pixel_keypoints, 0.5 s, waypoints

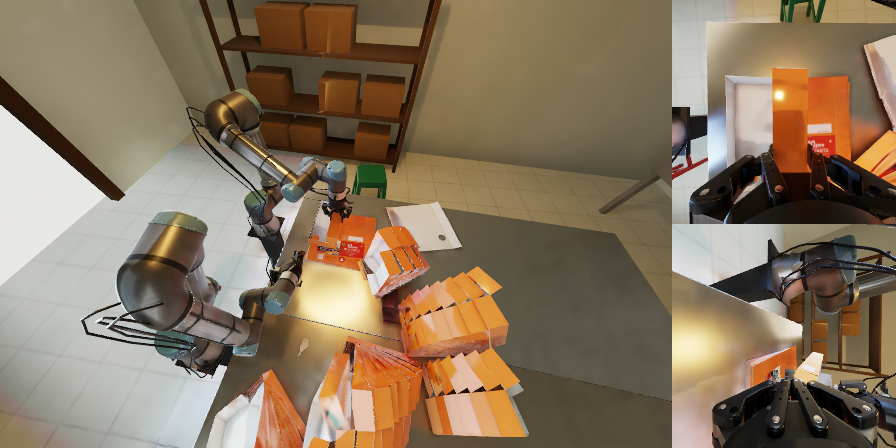R -156 137 1027, 17 -45 87, 8 -88 -47, 0. L 4 -22 1080, 0 61 79, 98 16 -12, 51. Camera 1016, 0 -61 -79

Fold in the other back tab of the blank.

R462564510471542507471539512 L498471489501497492495496488
